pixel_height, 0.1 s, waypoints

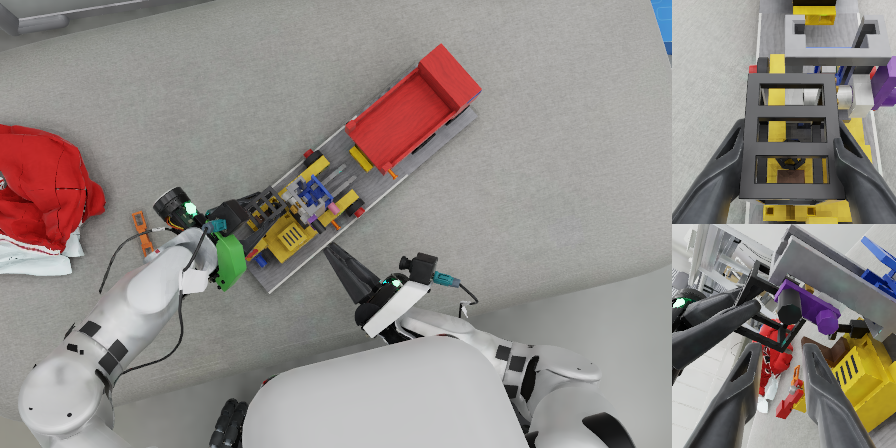R 11 904 46, -65 -1 76, 37 87 34, 19. L -84 886 98, 66 51 56, 65 0 -76, 34. Camera 1023, 1 100 9, 100 -1 0

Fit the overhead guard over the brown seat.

R338253118500500500501 L260213128501501499466
